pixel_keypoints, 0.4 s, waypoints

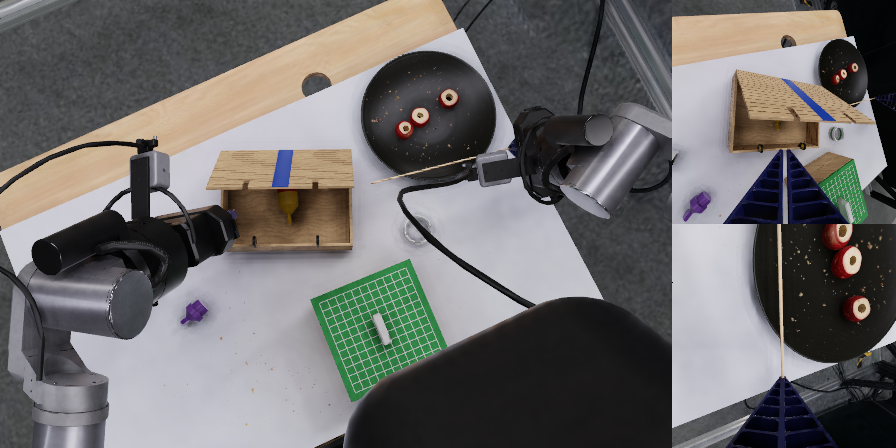R 264 -113 1115, -25 -11 96, -23 -96 -16, 1. L -137 -13 955, 38 -34 86, 88 -15 -44, 6. Camera 1129, 0 -17 -99

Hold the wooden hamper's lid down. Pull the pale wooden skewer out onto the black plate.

R715393516675405515671372513 L382656474428620494400628490
